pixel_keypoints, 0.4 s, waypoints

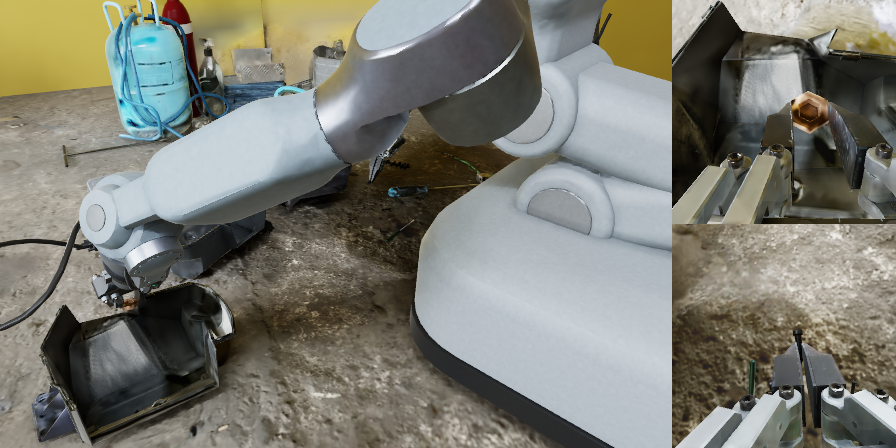R 86 -109 1213, -32 95 3, -82 -29 50, 4. L -315 116 778, -36 43 83, 79 -32 52, 23. Camera 690, 0 -85 -52

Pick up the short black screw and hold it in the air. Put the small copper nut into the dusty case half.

R520367436511446432504445428 L281672528292709512279717528
